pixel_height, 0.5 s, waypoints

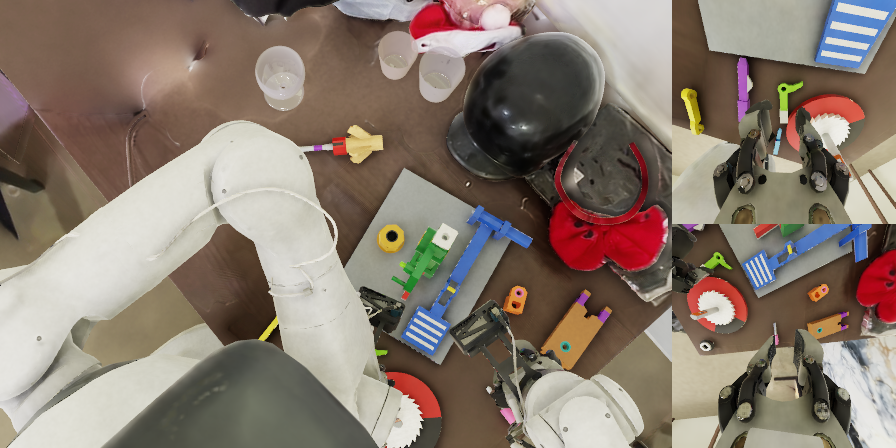R 234 1092 1, -11 96 27, 81 -7 59, 24. L 40 1218 1, 8 98 20, 92 0 -38, 31. Camera 1264, 0 98 17, 100 0 0

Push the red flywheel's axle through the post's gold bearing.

R510366171500500500501 L363363021500500500501
